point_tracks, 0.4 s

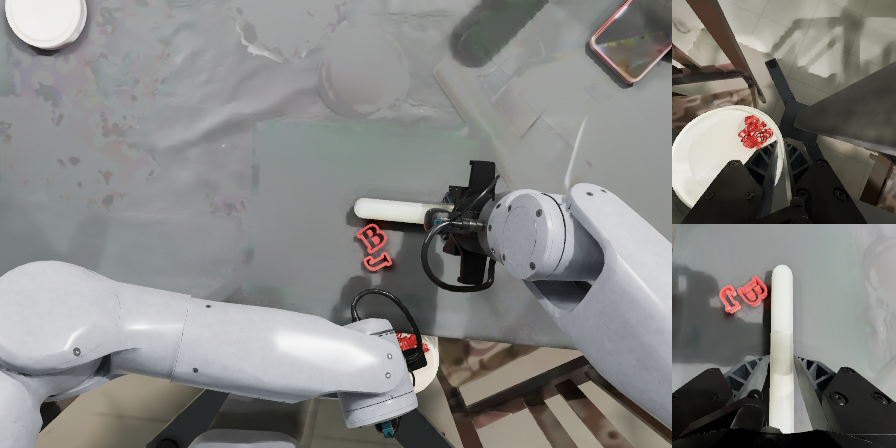R 138 -10 790, -27 -11 96, 9 -99 -9, 26. L 52 206 881, 9 22 97, -95 31 2, 5. Camera 819, -5 9 -99
0: (491.8, 227.0, 0.676)
1: (441.9, 233.9, 0.792)
2: (445.7, 198.3, 0.788)
10: (369.3, 368.7, 0.765)
11: (364.1, 370.5, 0.882)
12: (380.8, 365.2, 0.881)

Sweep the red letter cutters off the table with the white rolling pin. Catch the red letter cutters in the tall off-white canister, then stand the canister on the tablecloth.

0: (482.8, 277.0, 0.681)
1: (435.4, 266.6, 0.797)
2: (437.0, 251.4, 0.795)
10: (369.3, 368.7, 0.765)
11: (365.7, 369.9, 0.882)
12: (379.1, 365.7, 0.881)
